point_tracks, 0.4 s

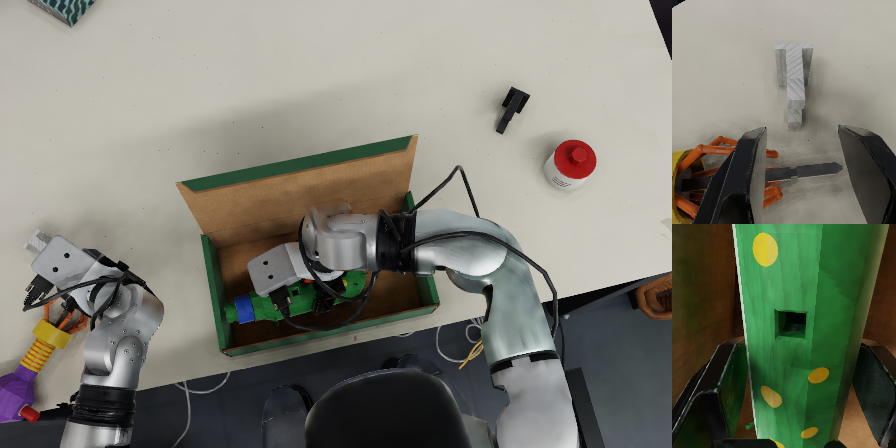R -31 92 904, -15 52 84, -33 -83 46, 52. L -345 58 880, -66 -26 70, 56 -79 24, 39. Camera 933, 0 -27 -96
0: (325.9, 248.0, 0.804)
1: (321.8, 315.6, 0.888)
2: (305.2, 269.2, 0.921)
10: (112.4, 299.5, 0.796)
11: (87.6, 250.1, 0.887)
12: (58.0, 286.5, 0.873)

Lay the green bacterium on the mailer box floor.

0: (326.7, 251.0, 0.816)
1: (324.8, 322.0, 0.897)
2: (305.7, 268.5, 0.936)
10: (112.3, 299.4, 0.796)
11: (87.9, 249.6, 0.887)
12: (57.7, 286.8, 0.873)
